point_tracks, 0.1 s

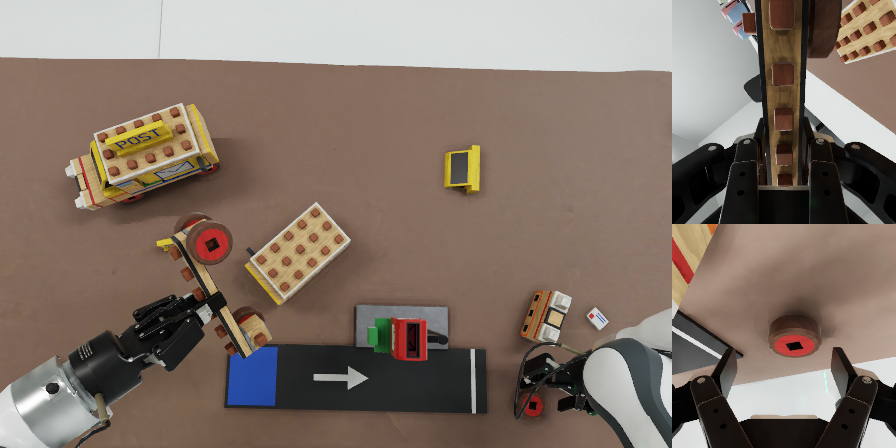R 379 316 800, -31 55 77, 86 51 -2, 77. L -162 96 561, 75 -51 41, -57 -20 79, 32. Camera 878, 2 -15 -99
0: (590.8, 376.9, 0.707)
1: (518.3, 381.6, 0.801)
2: (564.2, 408.7, 0.799)
10: (122.4, 357.5, 0.511)
11: (204.3, 291.5, 0.582)
12: (218.2, 304.9, 0.540)

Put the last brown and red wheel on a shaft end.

0: (593.5, 380.0, 0.708)
1: (521.7, 385.0, 0.803)
2: (568.6, 412.7, 0.798)
10: (122.4, 357.5, 0.511)
11: (208.4, 295.3, 0.569)
12: (213.8, 300.5, 0.553)
